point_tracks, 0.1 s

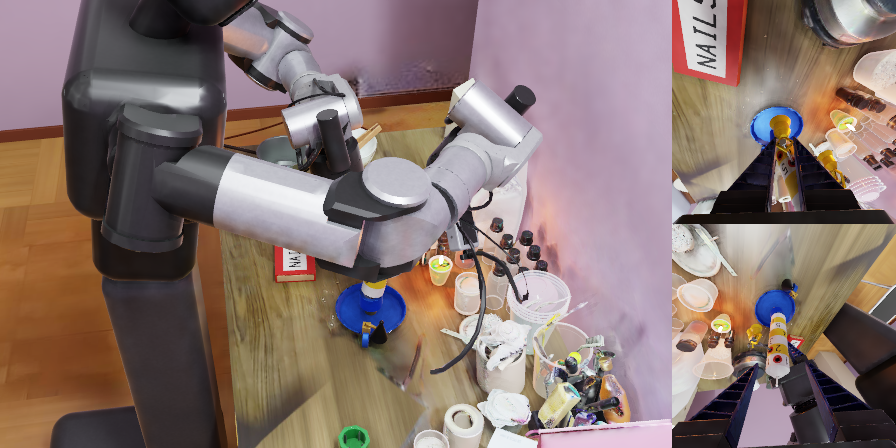R 106 6 1319, -36 54 76, -84 17 -52, 68. L 43 55 1445, 21 77 60, 90 -39 18, 26. Camera 1110, 0 -74 -67
0: (434.2, 185.1, 1.227)
1: (422.0, 223.0, 1.341)
2: (379.1, 232.4, 1.296)
10: (346.7, 201.5, 1.374)
11: (371.7, 249.7, 1.449)
12: (348.8, 259.8, 1.441)

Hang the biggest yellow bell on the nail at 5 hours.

0: (431.7, 184.2, 1.236)
1: (420.4, 221.7, 1.351)
2: (377.2, 231.0, 1.306)
10: (346.6, 201.5, 1.374)
11: (365.2, 252.5, 1.447)
12: (355.2, 256.9, 1.443)
